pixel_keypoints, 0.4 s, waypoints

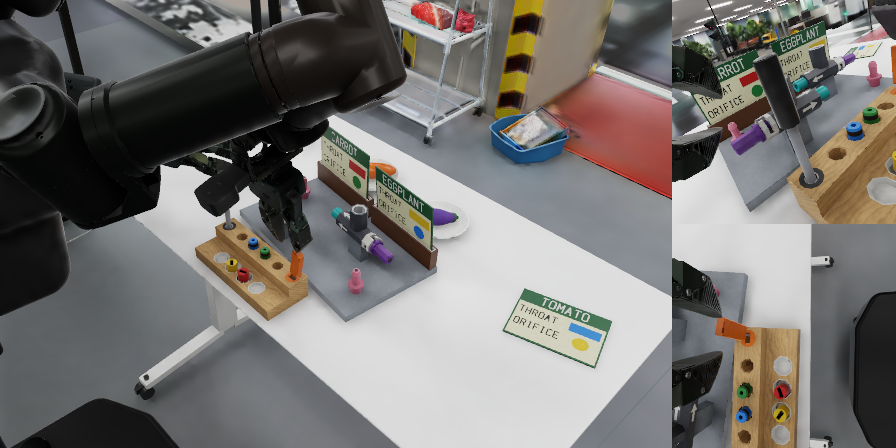R -77 32 1141, 11 69 72, -70 -46 55, 37. L -180 -114 1316, 88 26 40, -48 48 74, 32. Camera 890, 1 -77 -64

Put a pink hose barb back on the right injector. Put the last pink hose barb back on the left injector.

R469472476498540494474521487 L367361503417403507427393507
